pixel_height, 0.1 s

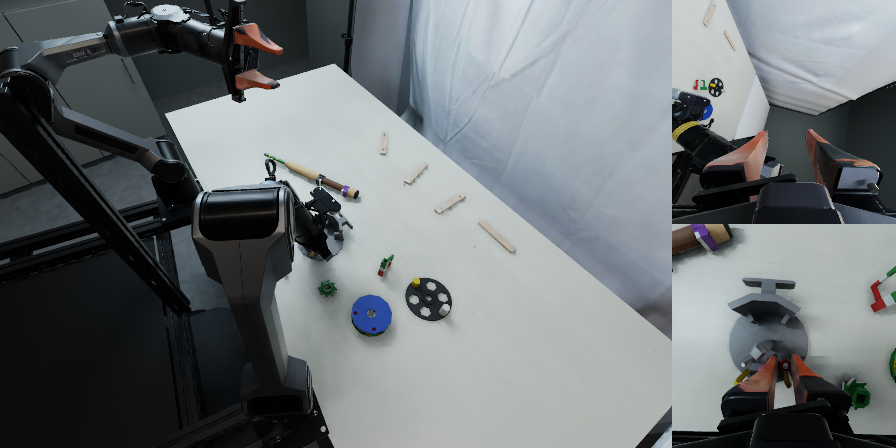R -36 653 442, 28 94 20, 59 0 -80, 13. L -107 285 557, 88 8 -46, 18 -97 16, 46. Camera 688, 1 79 61, 100 -1 0

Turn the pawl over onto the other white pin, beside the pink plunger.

R318241044500500500487 L272067402500500500501
